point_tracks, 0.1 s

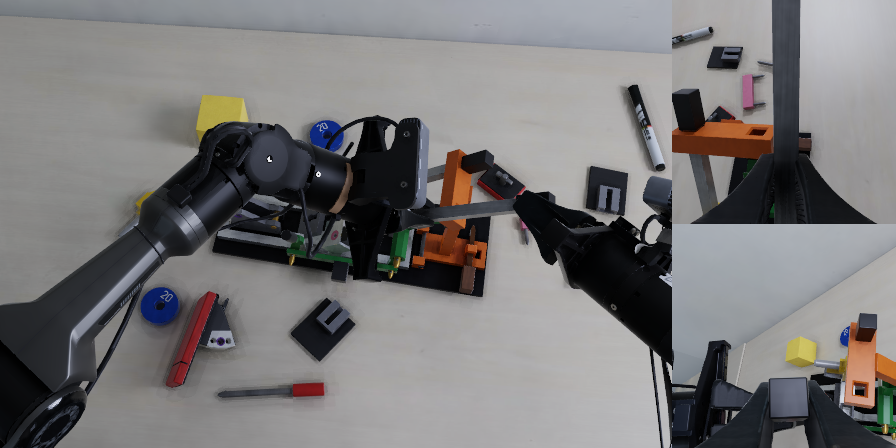R 189 -14 696, -55 -58 60, 60 23 77, 17. L 85 -11 763, 73 21 65, -7 97 -24, 12. Camera 951, 0 -41 -91
0: (636.7, 289.6, 0.623)
1: (528.3, 203.8, 0.682)
2: (543.5, 213.6, 0.710)
10: (333.5, 185.2, 0.685)
11: (417.5, 228.8, 0.759)
12: (418.8, 198.9, 0.767)

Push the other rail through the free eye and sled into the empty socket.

0: (636.5, 289.3, 0.624)
1: (531.7, 205.9, 0.688)
2: (540.0, 211.2, 0.704)
10: (333.4, 185.1, 0.685)
11: (417.1, 234.8, 0.758)
12: (419.0, 192.7, 0.768)
